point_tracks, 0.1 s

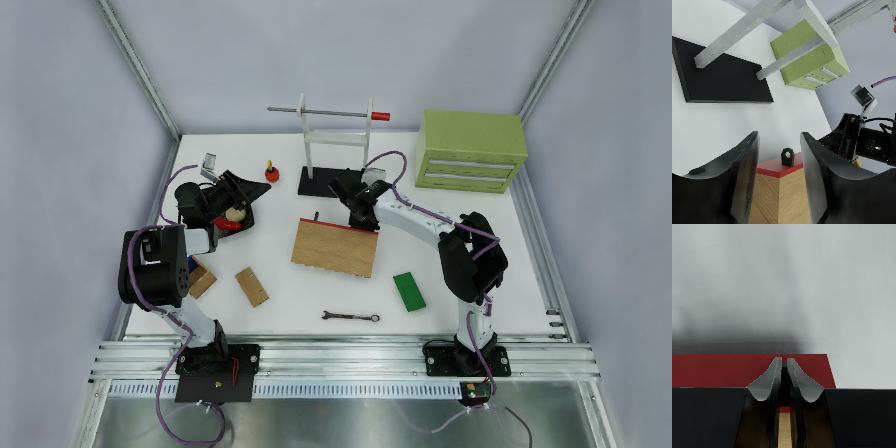R 80 -1 1007, 13 -1 99, 98 18 -13, 7. L -194 -99 967, 68 -62 39, 42 -10 -90, 36. Camera 951, -1 -51 -86
0: (362.4, 223.9, 0.888)
1: (360.2, 222.8, 1.009)
2: (369.8, 224.6, 1.005)
10: (226.8, 214.2, 0.920)
11: (265.4, 184.5, 0.942)
12: (260.4, 188.5, 0.992)

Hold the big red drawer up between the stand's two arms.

0: (360.5, 232.2, 0.857)
1: (361.3, 221.8, 0.974)
2: (368.7, 223.2, 0.972)
10: (226.8, 214.3, 0.920)
11: (265.3, 184.5, 0.942)
12: (260.5, 188.5, 0.991)
